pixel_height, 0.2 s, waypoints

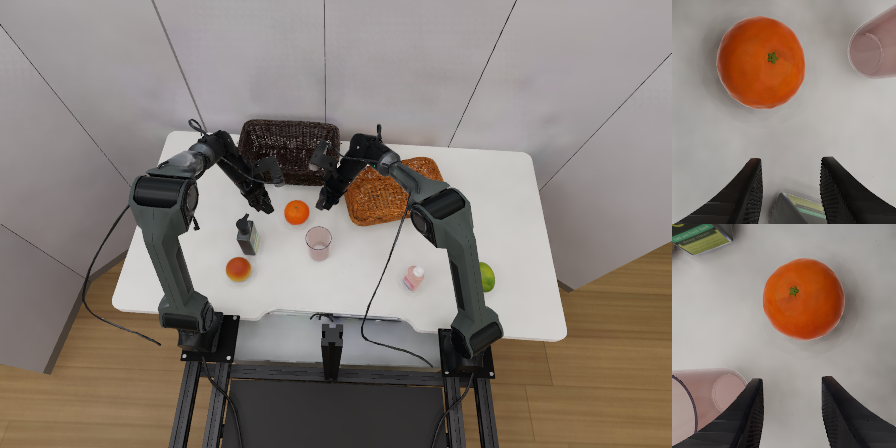R -24 904 541, -48 87 -13, 24 27 93, 32. L -170 909 529, 41 90 -18, 32 -33 -89, 32. Camera 1021, 1 89 46, 100 -1 0

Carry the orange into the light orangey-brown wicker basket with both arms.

R319203110499497501499 L271206107498502497499
